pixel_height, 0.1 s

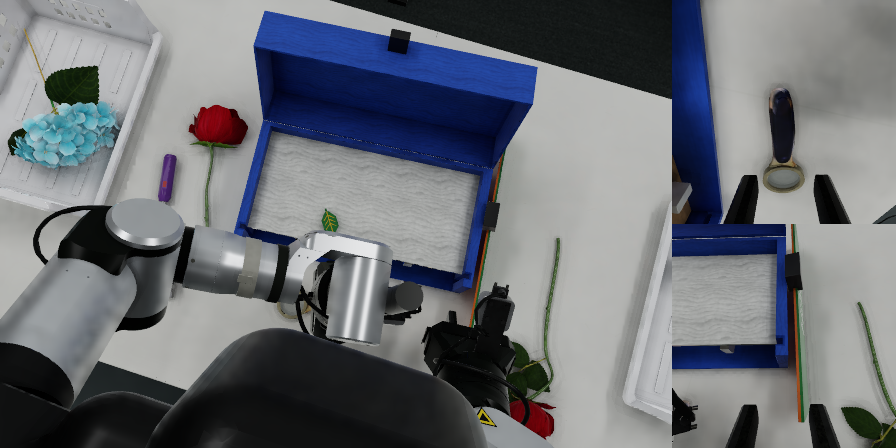R 190 935 37, 14 74 65, 98 0 -22, 38. L -14 1009 72, -17 99 1, -6 0 -100, 42. Camera 1071, 0 98 19, 100 0 0

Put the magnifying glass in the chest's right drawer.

R467325135500500500499 L328303063501502500501
